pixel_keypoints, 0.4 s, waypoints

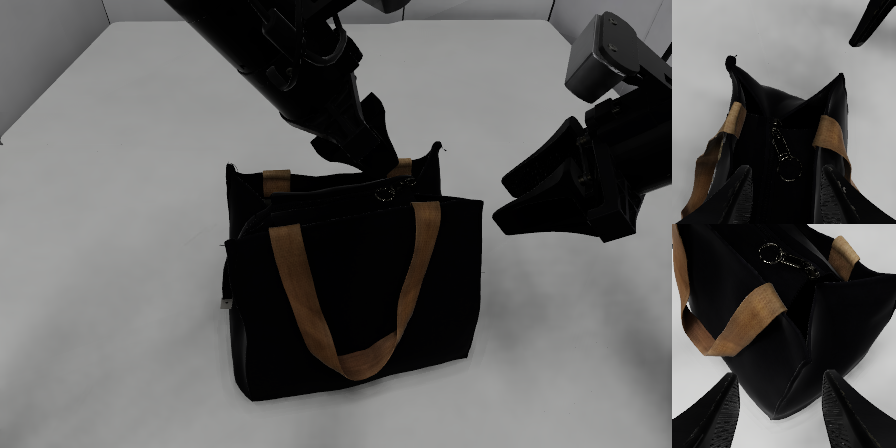R 146 -20 362, -63 34 69, 41 -61 68, 41. L 28 -62 370, 56 44 70, 37 62 -69, 34. Camera 447, 0 -72 -69

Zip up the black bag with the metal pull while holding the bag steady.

R861329488680473497695406501 L424218493537409495507354501
